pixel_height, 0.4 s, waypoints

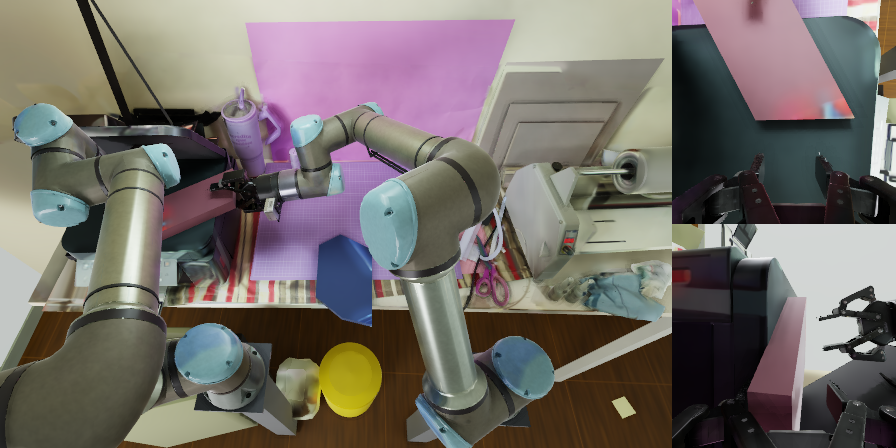R -310 761 597, -98 20 -1, -20 -98 0, 72. L -489 717 543, 0 98 21, 2 21 -98, 53. Camera 974, -1 83 56, 100 2 0

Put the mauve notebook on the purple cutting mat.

R225195218500500511443 L136204257500500500499
